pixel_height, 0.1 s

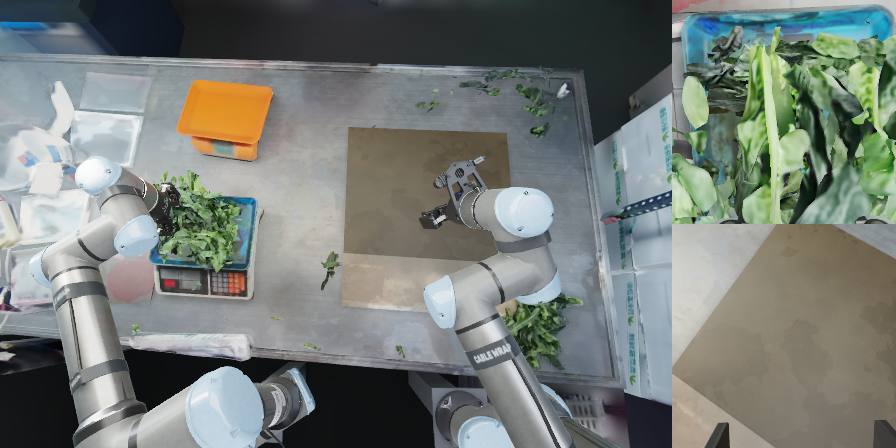R 207 802 249, -19 93 32, 87 0 50, 87. L -486 885 253, 0 100 0, 10 0 100, 53. Camera 1137, -5 97 25, 100 5 0

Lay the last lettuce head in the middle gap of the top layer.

R439207336500500500501 L179218249500500500507
